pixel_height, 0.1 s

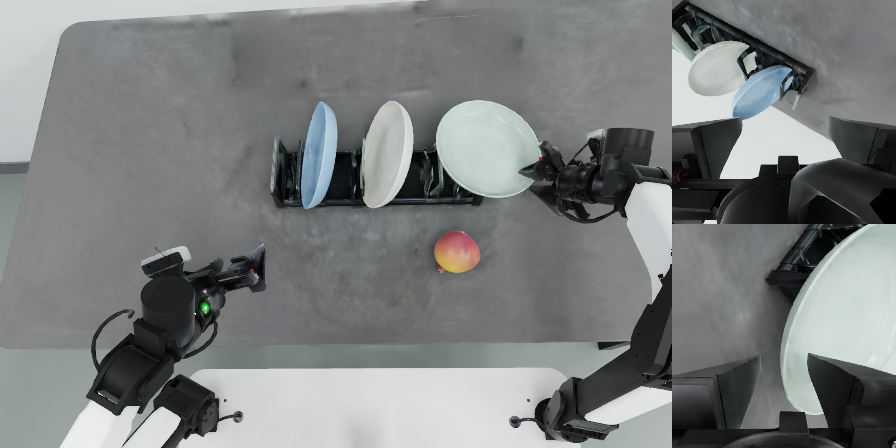R 284 834 397, -48 75 46, -53 -66 53, 39. L -205 731 232, 31 55 77, -86 52 -2, 87. Camera 916, -7 93 36, 100 7 0

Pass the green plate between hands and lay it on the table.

R529180081500500500496 L239258184
